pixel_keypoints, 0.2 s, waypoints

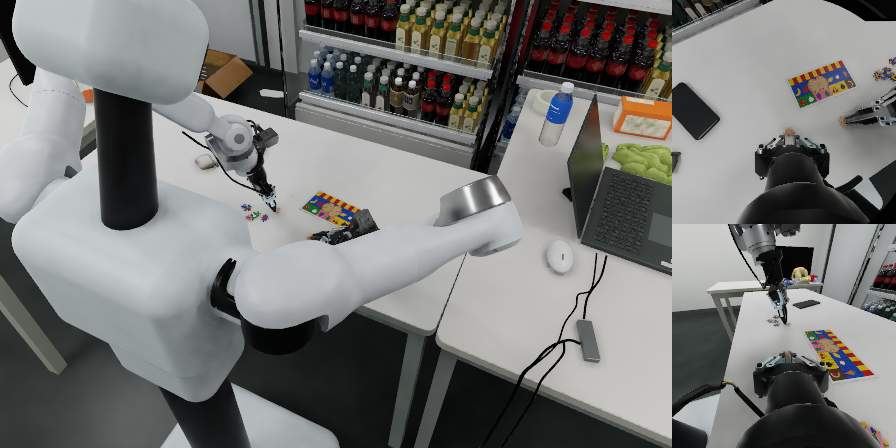R -58 34 1328, -65 -6 76, 66 -54 52, 10. L -175 -45 1394, 20 59 78, 57 58 -58, 18. Camera 978, 0 -70 -71

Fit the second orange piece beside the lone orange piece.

R508525500475523501481517498 L427430495442478495439469493
